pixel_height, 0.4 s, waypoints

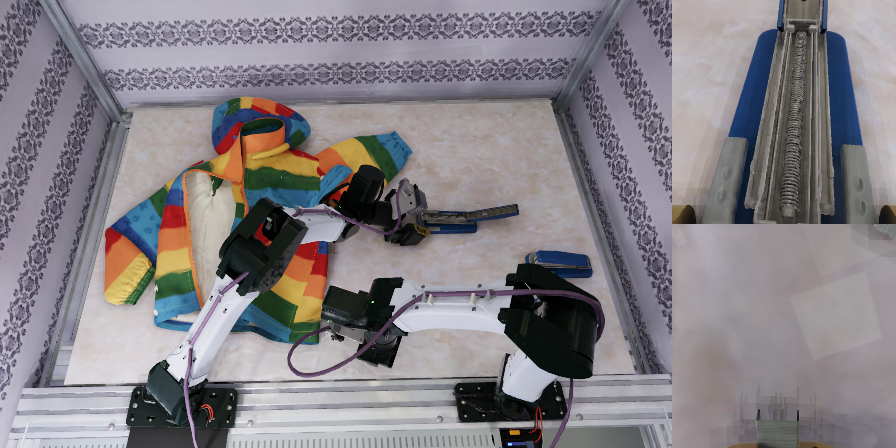R 72 933 249, 4 100 0, 36 -1 93, 10. L 183 942 543, 92 38 6, 6 0 -100, 59. Camera 953, -1 87 49, 100 1 0

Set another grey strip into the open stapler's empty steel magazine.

R392330056497544496490 L423222008499501501486
